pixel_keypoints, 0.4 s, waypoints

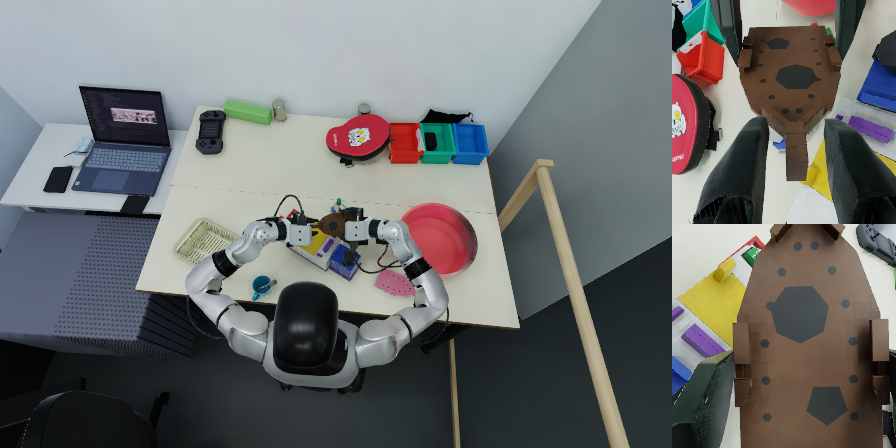R 17 1 1000, -80 -10 60, 2 -99 -15, 69. L -58 7 960, 77 -10 63, -2 98 18, 25. Camera 1083, 2 -47 -88

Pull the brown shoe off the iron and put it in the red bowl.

R547512499511521500513482506 L434512489473519492473490490
